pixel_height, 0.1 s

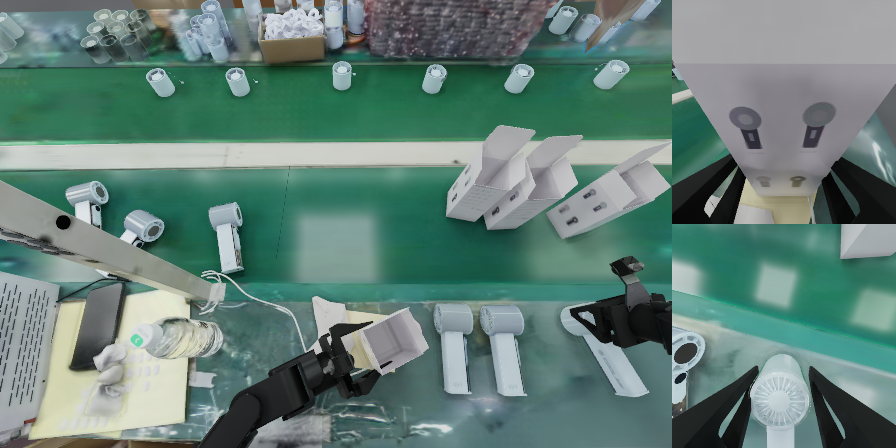R 481 587 65, -11 95 30, 97 3 25, 57. L 64 567 3, 89 20 40, 41 -1 -91, 70. Camera 643, -1 92 39, 100 2 0

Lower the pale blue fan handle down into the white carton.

R615307117506499498459 L375344074499499500460
